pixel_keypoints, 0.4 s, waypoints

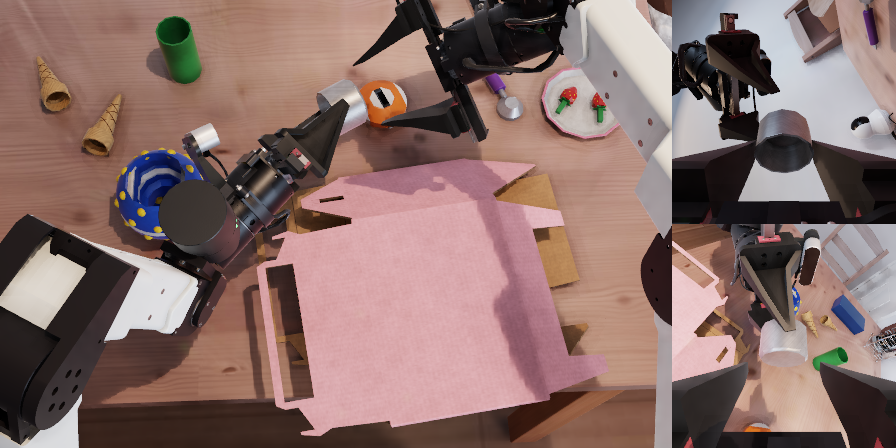R 42 -134 798, -84 29 45, -44 -86 -27, 65. L -4 -112 807, 67 -73 16, -27 -4 96, 49. Camera 885, 0 -39 -92

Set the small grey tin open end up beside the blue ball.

R667225491573354491535234490 L416463500489340495505332505
